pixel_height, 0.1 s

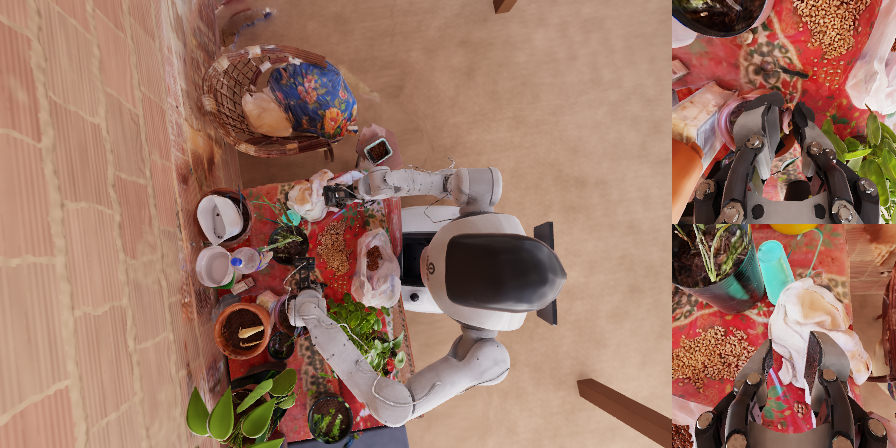R -42 1262 184, -80 58 -16, -16 5 99, 31. L -92 1192 -124, -4 97 24, 100 3 4, 8. Camera 1452, 0 100 7, 100 0 0

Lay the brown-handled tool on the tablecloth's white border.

R326203223491492502499 L310281283509490496492
